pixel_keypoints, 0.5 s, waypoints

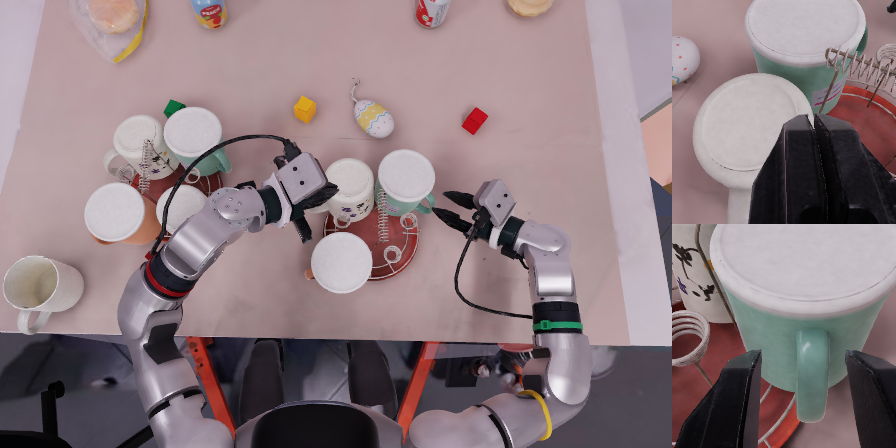R 181 -35 760, -76 -41 51, 60 -74 30, 31. L -6 -51 677, 75 -23 61, 45 86 -23, 2. Camera 853, 2 -26 -97

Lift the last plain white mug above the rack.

R677514508597485480621439496 L380450452457429463447408465
